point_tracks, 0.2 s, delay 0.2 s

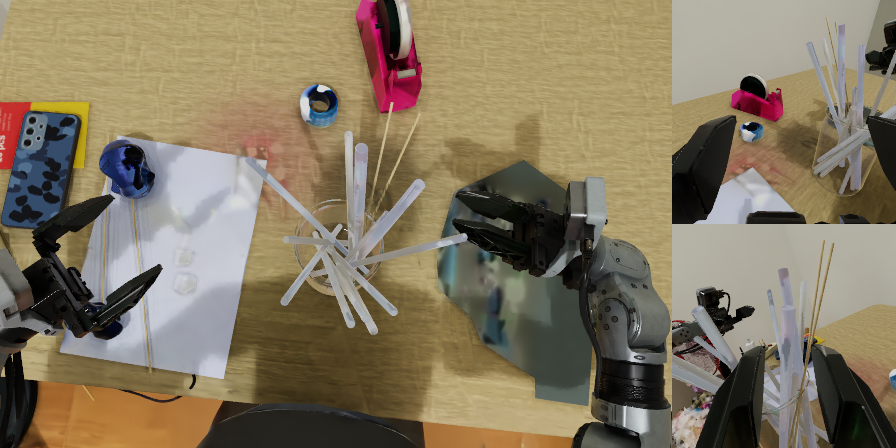R 127 -12 491, -92 -36 -15, 22 -80 56, 27. L -196 14 470, 80 -59 13, 60 77 -20, 80. Camera 701, 4 -20 -98
0: (568.3, 253.9, 0.509)
1: (462.7, 230.9, 0.478)
2: (466.1, 193.7, 0.504)
10: (14.9, 316.1, 0.454)
11: (155.5, 280.7, 0.459)
12: (100.8, 197.9, 0.480)

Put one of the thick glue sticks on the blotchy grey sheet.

0: (568.7, 254.0, 0.509)
1: (463.0, 230.6, 0.478)
2: (466.4, 194.1, 0.504)
10: (2.8, 333.5, 0.439)
11: (148.6, 299.3, 0.444)
12: (90.0, 209.3, 0.460)
